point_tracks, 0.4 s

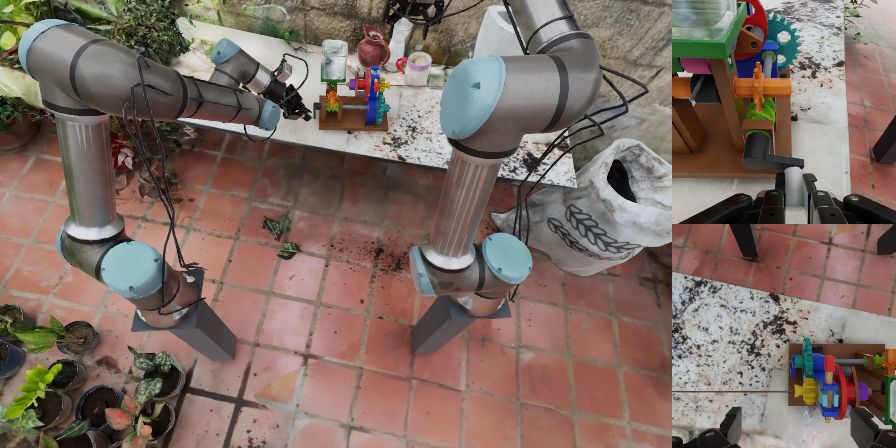R 191 -503 1019, -5 50 86, -100 -1 -6, 87. L -92 -344 1195, 67 36 65, 2 86 -50, 17. Camera 944, 2 -50 -87
0: (417.6, -9.0, 0.916)
1: (426.5, 37.7, 1.022)
2: (387.3, 36.3, 1.016)
10: (277.5, 92.8, 1.118)
11: (306.8, 119.2, 1.186)
12: (307.0, 110.8, 1.205)

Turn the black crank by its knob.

0: (417.6, -9.0, 0.916)
1: (426.6, 37.8, 1.022)
2: (387.1, 36.3, 1.016)
10: (278.3, 95.2, 1.138)
11: (307.0, 119.1, 1.211)
12: (307.1, 114.6, 1.221)
